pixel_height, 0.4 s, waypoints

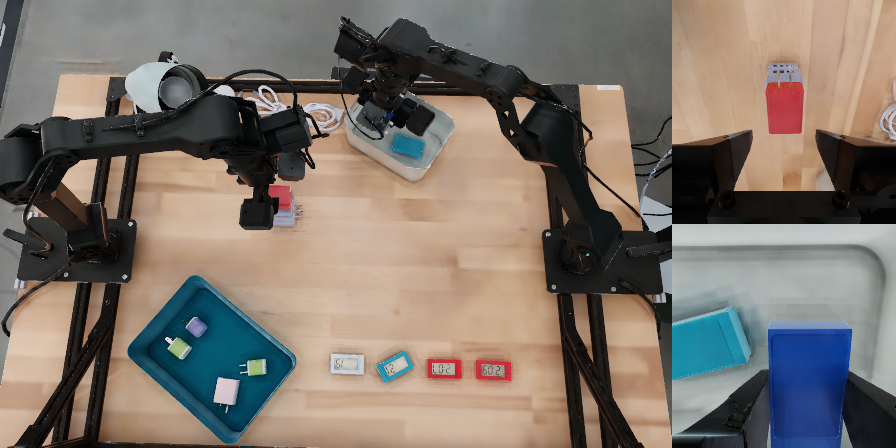R 93 942 499, 0 100 1, -82 -1 57, 33. L -114 843 311, 18 98 0, 4 0 100, 60. Camera 999, 0 96 28, 100 1 0

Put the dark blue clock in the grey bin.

R384120046500499499494 L273188156500500500501
